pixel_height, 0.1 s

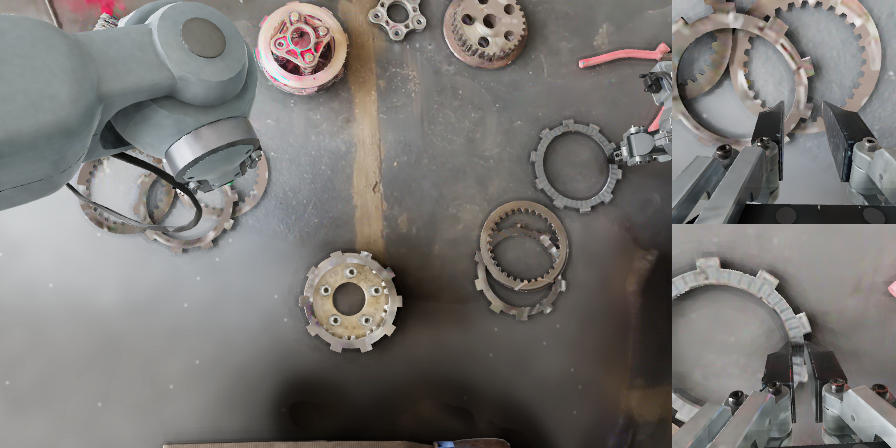R 421 687 180, 1 100 5, 99 -2 14, 9. L -64 659 137, 0 100 0, 89 1 45, 25. Camera 699, 10 99 13, 100 -10 0

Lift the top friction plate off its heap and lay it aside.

R616158013500500500491 L222179039500500500501
